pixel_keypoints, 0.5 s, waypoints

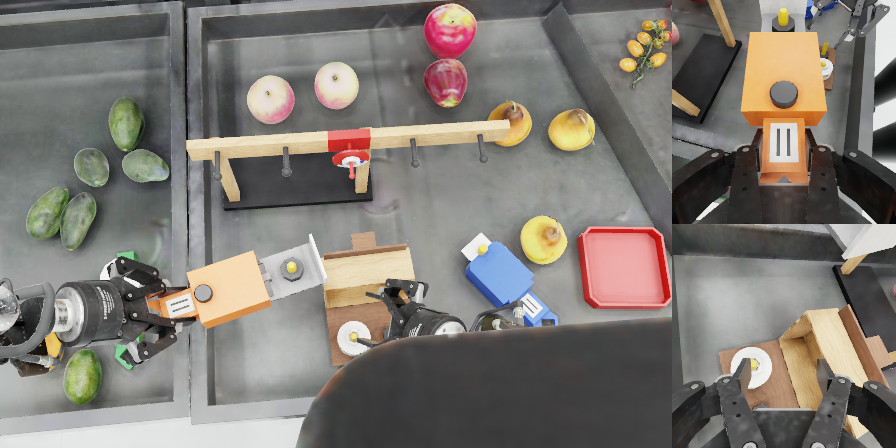R 48 139 952, -59 -9 80, 18 -98 2, 66. L -208 111 862, 60 5 80, 33 89 -31, 39. Camera 1053, 0 -33 -94

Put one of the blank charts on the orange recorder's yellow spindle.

R567678525510710515530628542 L268631500349633507345613493
